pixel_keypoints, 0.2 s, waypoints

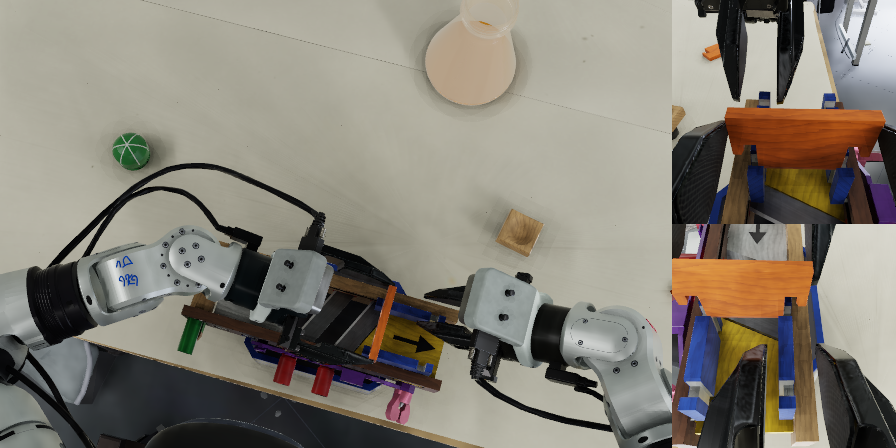R 88 79 778, -82 -11 56, 30 -92 24, 21. L 32 86 768, 92 35 18, -30 92 -26, 67. Camera 918, 0 -25 -97

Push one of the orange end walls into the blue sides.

R723667500590663500602598500 L412569505529679507543608498
